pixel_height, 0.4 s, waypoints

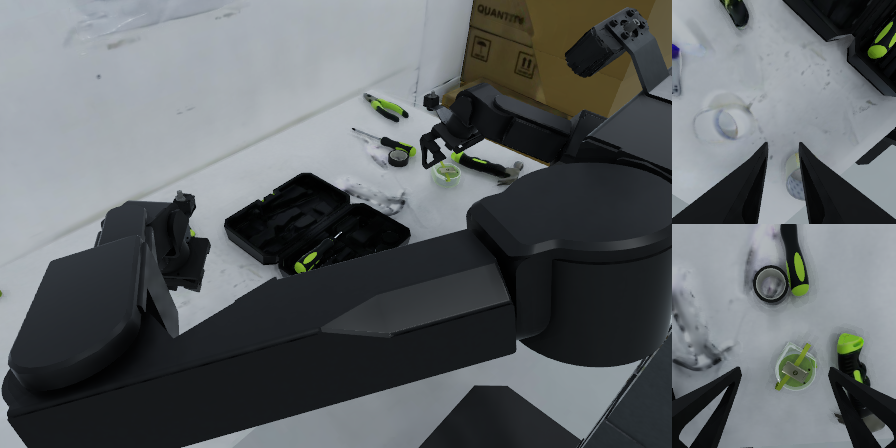R 239 640 942, -22 94 25, 78 2 62, 99. L -235 590 517, 2 97 25, 100 0 -8, 34. Camera 708, 0 67 74, 100 0 0

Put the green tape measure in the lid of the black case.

R443154073504498498500 L173292118502495499501
